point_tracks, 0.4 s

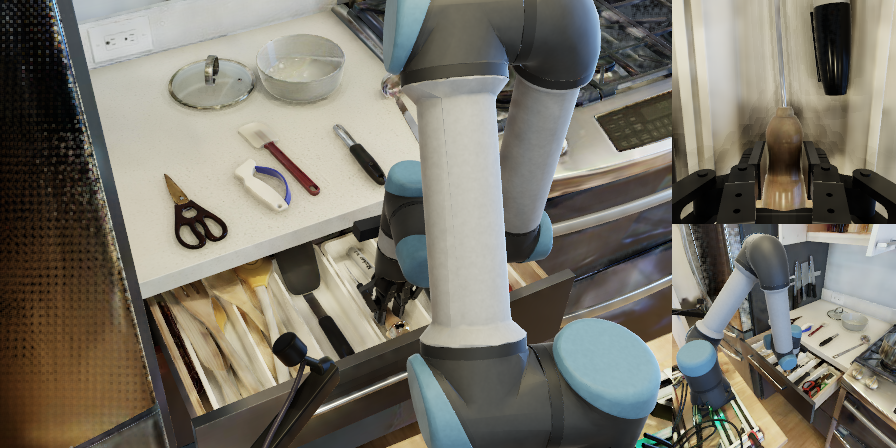R 91 150 1449, -8 75 65, 90 -24 38, 24. Camera 982, 0 -73 -69
0: (397.9, 261.0, 1.371)
1: (377.9, 315.5, 1.441)
2: (400.3, 308.4, 1.457)

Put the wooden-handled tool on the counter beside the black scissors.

0: (401.2, 240.8, 1.329)
1: (389.5, 298.8, 1.399)
2: (400.1, 295.5, 1.407)
